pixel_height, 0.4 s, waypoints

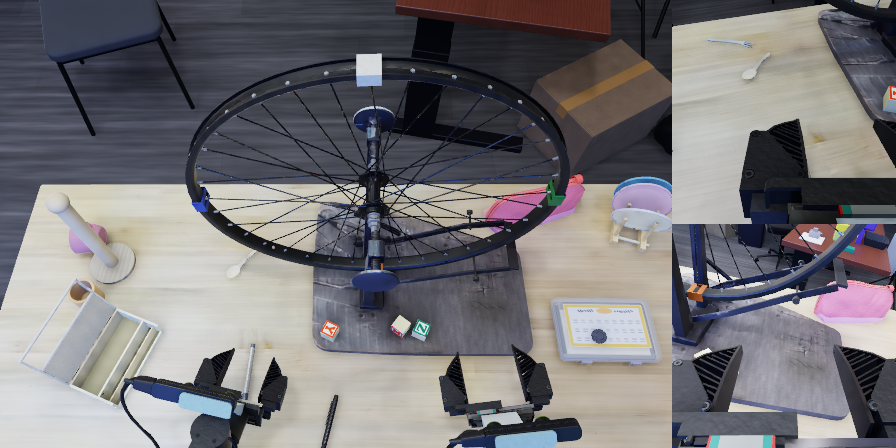R 227 913 248, -6 10 99, 98 -18 8, 90. L -178 989 266, 19 30 93, 98 5 -22, 76. Camera 1117, -2 88 48, 100 3 0

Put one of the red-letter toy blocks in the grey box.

R494328297511503478490 L284349133484512502484
